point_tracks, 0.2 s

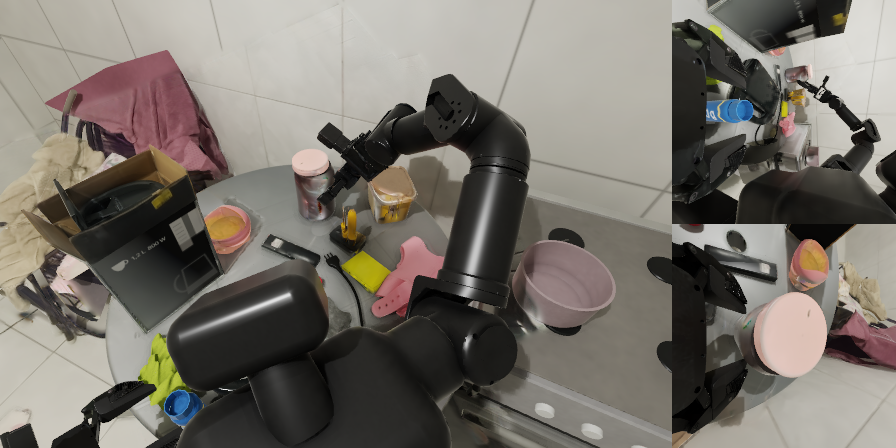R -27 -95 1067, -48 31 82, 49 -69 54, 82. L -270 300 607, 68 -28 68, 71 51 -49, 82. Camera 808, -1 -68 -73
0: (347.3, 174.5, 0.968)
1: (317.7, 203.2, 1.039)
2: (335.2, 180.8, 1.094)
10: (92.8, 455.1, 0.526)
11: (189.7, 427.8, 0.582)
12: (159.6, 381.6, 0.632)

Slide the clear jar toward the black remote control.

0: (346.5, 174.1, 0.978)
1: (317.6, 204.1, 1.045)
2: (332.3, 180.7, 1.102)
10: (92.7, 455.0, 0.526)
11: (189.7, 427.7, 0.582)
12: (159.6, 381.5, 0.632)
